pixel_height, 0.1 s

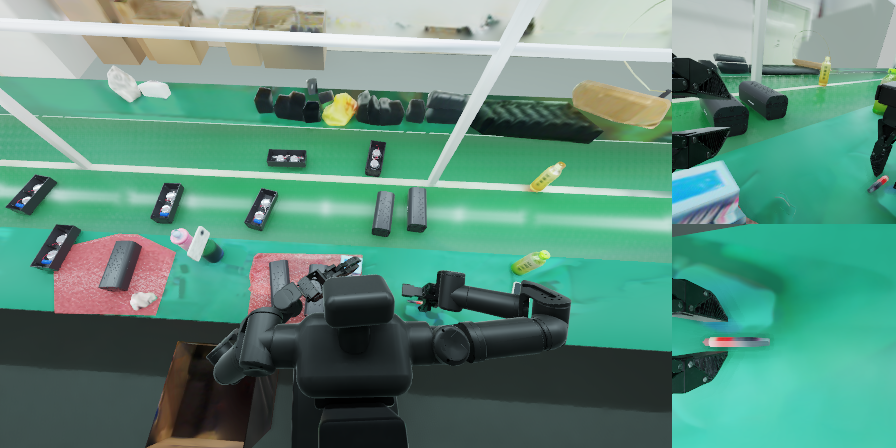R 376 1223 244, 0 100 -1, 16 1 99, 33. L 84 1076 378, 76 36 54, -19 92 -34, 33. Camera 1244, 0 89 46, 100 0 0

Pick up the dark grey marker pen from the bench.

R421302015501500500499 L357263168500500500499
